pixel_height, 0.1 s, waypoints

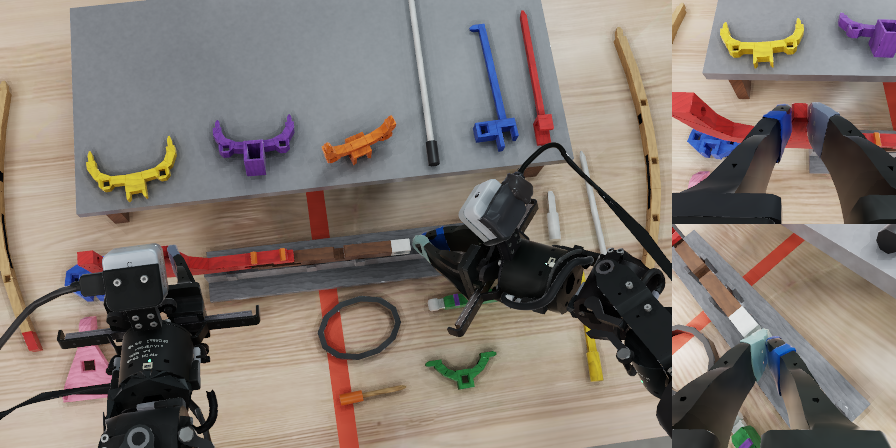R 89 773 190, -77 52 37, 54 23 81, 0. L -156 693 160, -10 50 86, 99 0 12, 10. Camera 824, 0 97 26, 100 0 0

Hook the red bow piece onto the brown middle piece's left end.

R421244050499499501500 L162254131500500500490
